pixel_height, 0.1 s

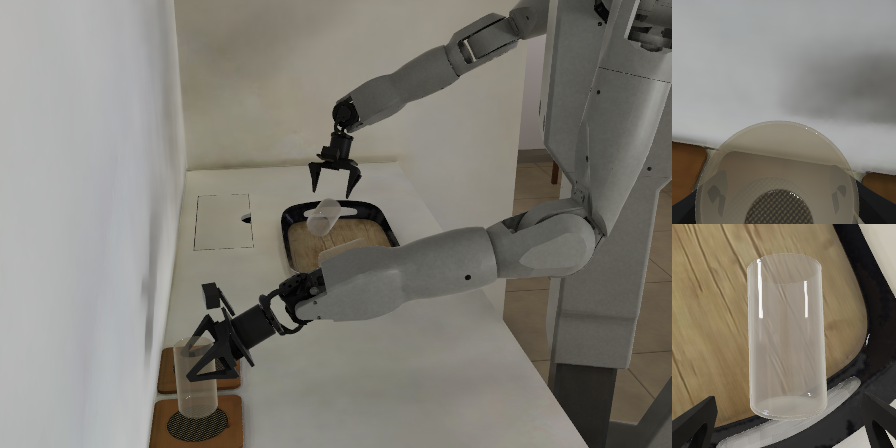R -13 718 1989, -20 88 -43, -96 -8 28, 89. L -236 694 1098, -86 44 -26, -29 -1 96, 64. Base. Camera 813, 0 38 93, 100 0 0

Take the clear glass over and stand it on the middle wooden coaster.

R329197082501500500501 L191368111500500500486 B500500500
